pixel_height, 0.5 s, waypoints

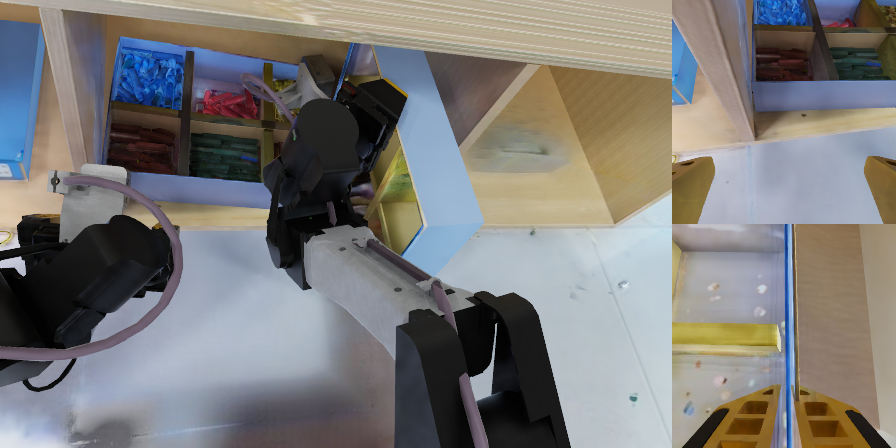R 207 444 432, 66 -5 75, -10 -100 2, 4. L -86 582 286, 5 58 81, 100 -9 1, 93. Camera 691, 25 84 48, 96 -29 0

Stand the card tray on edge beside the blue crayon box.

R396094238502502501496 L113228109500500500501
